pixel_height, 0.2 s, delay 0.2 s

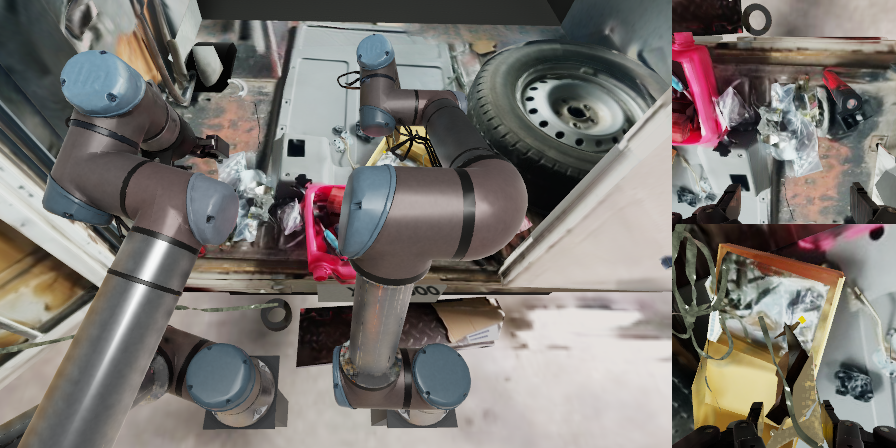R 180 717 809, 29 88 38, -92 16 35, 49. L -261 545 486, 0 89 45, -100 0 0, 87. Camera 930, 2 85 53, 100 -2 0

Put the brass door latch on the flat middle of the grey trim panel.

R362091177506468500461 L197158385
